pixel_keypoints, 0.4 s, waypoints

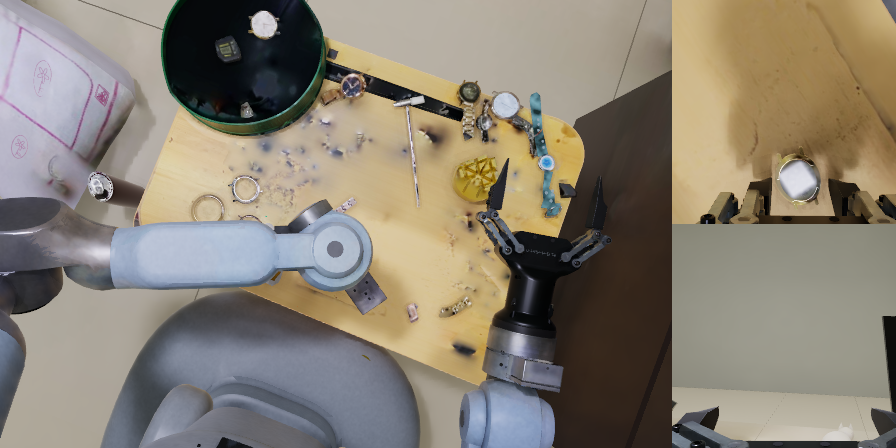R 247 -65 711, 19 -98 1, 98 19 -1, 103. L -4 44 1039, -1 4 100, -82 57 -3, 40. Camera 1056, 1 -4 -100

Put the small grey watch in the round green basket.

R697570500663400500770430500 L498541501489550501507531500
